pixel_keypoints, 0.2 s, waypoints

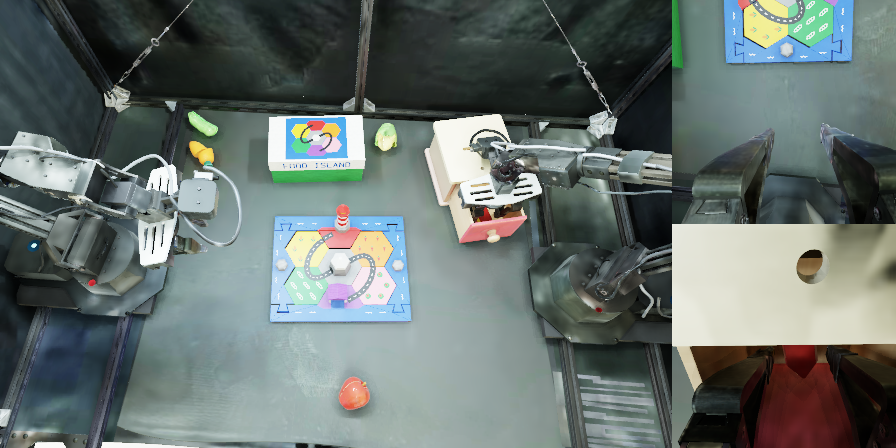R 314 -16 934, -1 42 91, 99 -13 7, 40. L -222 20 733, 40 33 86, 4 93 -38, 36. Camera 890, 1 -41 -91

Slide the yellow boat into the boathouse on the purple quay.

R668449504633493503662487504 L312480500365545499367493502
